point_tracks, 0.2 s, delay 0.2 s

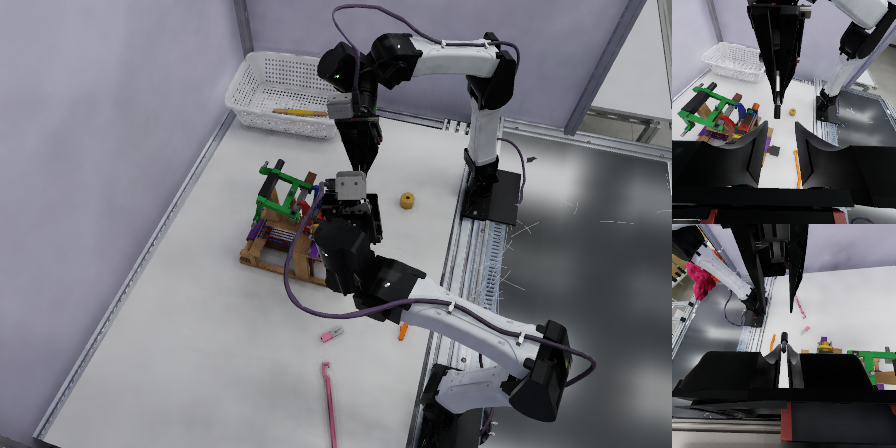R 45 -90 946, -9 96 -26, -97 -2 26, 6. L 43 -38 896, 13 -78 61, 98 0 -22, 38. Camera 1074, -1 -57 -82
0: (364.6, 118.9, 0.977)
1: (366.7, 176.4, 0.942)
2: (353.2, 176.5, 0.949)
10: (352.5, 257.7, 0.822)
11: (376.2, 202.4, 0.889)
12: (344.4, 202.8, 0.902)

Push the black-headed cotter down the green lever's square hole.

0: (367.0, 114.6, 0.967)
1: (369.0, 171.4, 0.927)
2: (358.4, 171.7, 0.932)
10: (352.4, 257.7, 0.822)
11: (375.8, 202.5, 0.890)
12: (344.6, 202.8, 0.902)
